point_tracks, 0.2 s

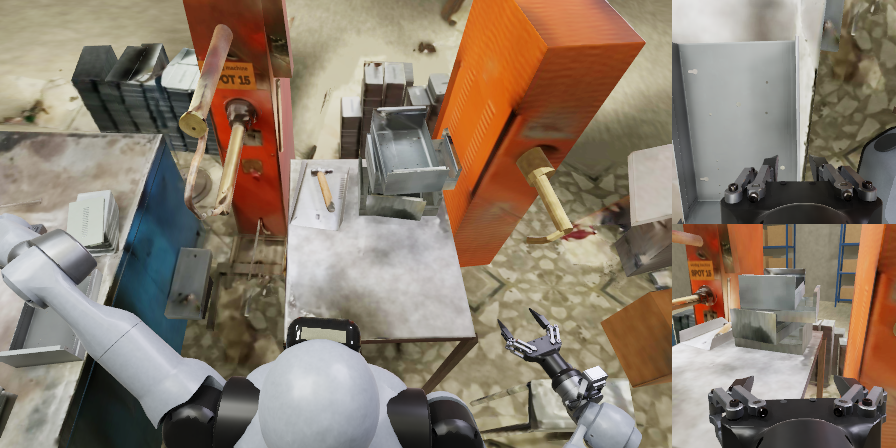R 446 228 1013, -30 -62 73, 95 -25 18, 90. L -736 219 1125, 0 65 76, 99 -9 8, 35. Camera 1181, 1 -56 -83
0: (547.4, 356.5, 0.925)
1: (495.3, 321.9, 1.003)
2: (533.6, 309.0, 1.023)
10: (46.9, 279.1, 1.034)
11: (80.7, 301.9, 1.127)
12: (59.9, 304.1, 1.123)

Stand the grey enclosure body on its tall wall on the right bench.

10: (50.2, 279.9, 1.044)
11: (83.1, 303.5, 1.135)
12: (62.8, 305.7, 1.131)
